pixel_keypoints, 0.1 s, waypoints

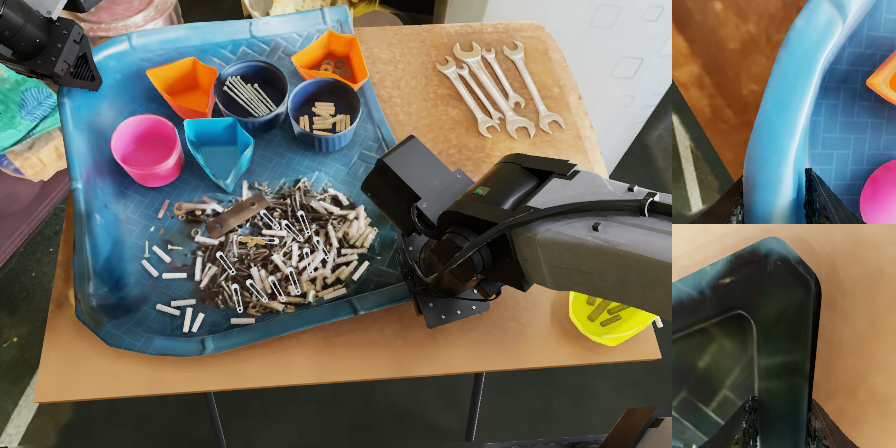R 105 73 557, -1 30 95, 29 91 -29, 24. L -319 -184 601, 20 21 96, 92 29 -26, 25. Camera 553, 4 -42 -91

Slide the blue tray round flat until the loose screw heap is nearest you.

R612588471577615468590661464 L196184516287271513267257512
